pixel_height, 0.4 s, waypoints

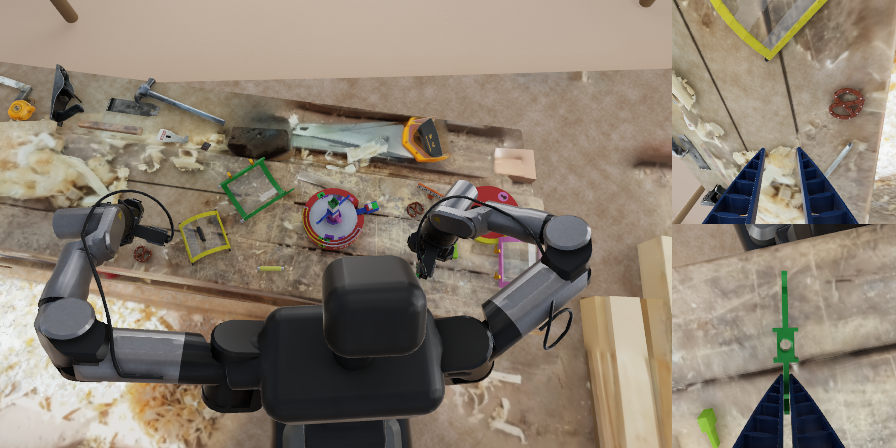R 255 1221 282, -8 97 -25, -95 0 32, 5. L -534 1137 365, -7 95 31, -33 27 -90, 29. Camera 1271, 1 95 30, 100 -1 0

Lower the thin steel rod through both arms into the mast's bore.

R422259050500500500495 L110246058478531523501
